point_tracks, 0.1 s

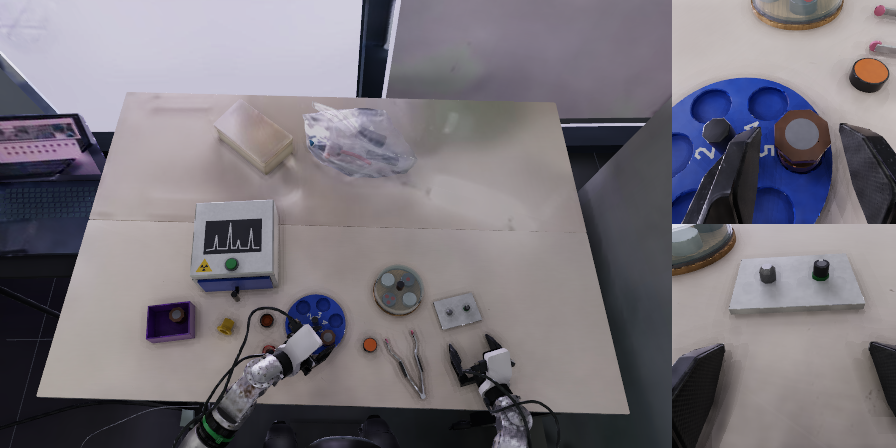R 288 257 960, -25 -65 72, 97 -20 16, 81. L -24 238 931, 68 -25 69, 61 72 -35, 43. Camera 985, 0 -43 -90
0: (498.8, 395.2, 0.873)
1: (448.3, 349.2, 0.952)
2: (491.6, 338.0, 0.968)
10: (280.2, 365.0, 0.848)
11: (333.7, 350.6, 0.920)
12: (315.7, 326.2, 0.942)

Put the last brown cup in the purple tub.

0: (498.8, 395.2, 0.873)
1: (448.4, 349.3, 0.952)
2: (491.7, 338.1, 0.968)
10: (282.3, 364.3, 0.857)
11: (335.4, 350.5, 0.928)
12: (317.4, 326.0, 0.950)
